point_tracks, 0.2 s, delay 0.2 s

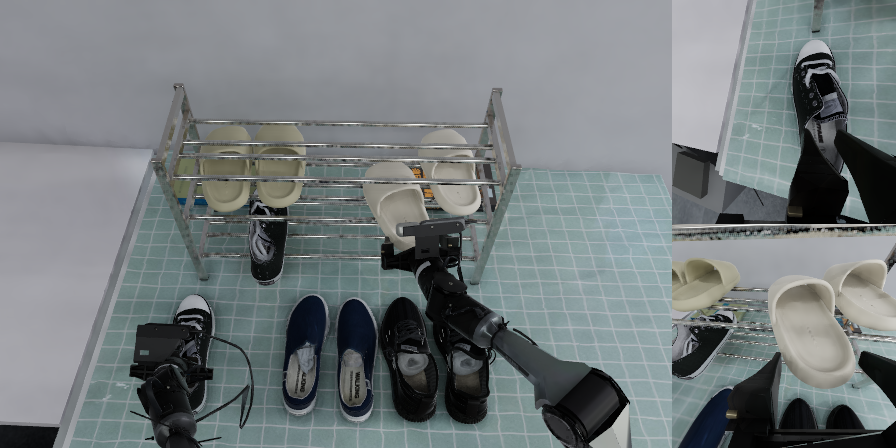R 155 33 1097, -9 -41 91, 99 -10 6, 99. L -308 272 1067, -20 9 98, 98 10 19, 34. Camera 1126, 0 -61 -80
0: (429.2, 269.8, 0.988)
1: (384.6, 243.6, 1.094)
2: (443.8, 237.6, 1.101)
10: (170.3, 376.9, 0.949)
11: (190.3, 366.2, 1.072)
12: (161.6, 364.7, 1.061)

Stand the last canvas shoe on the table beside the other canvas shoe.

0: (434.1, 249.0, 0.977)
1: (385.3, 245.7, 1.087)
2: (443.2, 234.5, 1.103)
10: (186.8, 341.0, 0.946)
11: (204.8, 331.3, 1.069)
12: (176.0, 331.5, 1.058)
